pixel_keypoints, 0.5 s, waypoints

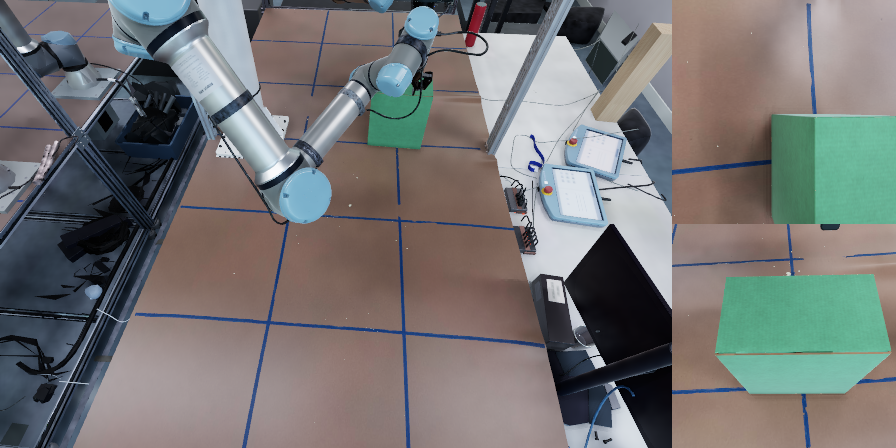R 216 -423 1088, 5 13 99, 99 9 -6, 57. L 292 -637 1265, -3 74 67, -13 66 -74, 83. Camera 995, 0 -57 -82

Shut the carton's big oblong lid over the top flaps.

R574268489551300491585303489 L587160502581223497580212504
